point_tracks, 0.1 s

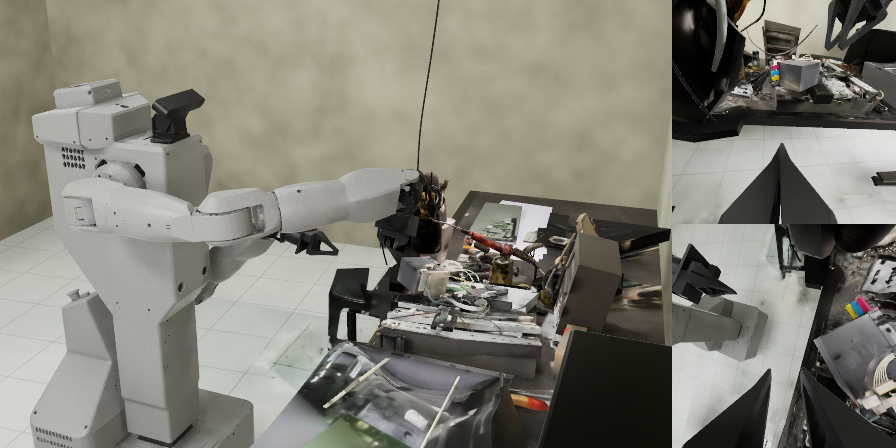R 131 49 1963, -19 63 75, 96 27 2, 31. L -4 75 2142, 88 38 -30, -39 20 -90, 0. Base. Camera 920, 0 -94 -34
0: (400.6, 212.9, 1.873)
1: (378.6, 240.8, 1.963)
2: (398.1, 246.4, 1.964)
10: (296.4, 234.6, 2.178)
11: (332.9, 252.2, 2.133)
12: (335.8, 250.5, 2.151)
base: (0.000, 0.000, 0.000)

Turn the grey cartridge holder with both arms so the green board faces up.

0: (400.6, 212.8, 1.873)
1: (378.3, 240.6, 1.963)
2: (398.3, 246.3, 1.964)
10: (296.4, 234.7, 2.178)
11: (332.8, 252.3, 2.133)
12: (335.7, 250.6, 2.151)
base: (0.010, -0.001, 0.000)
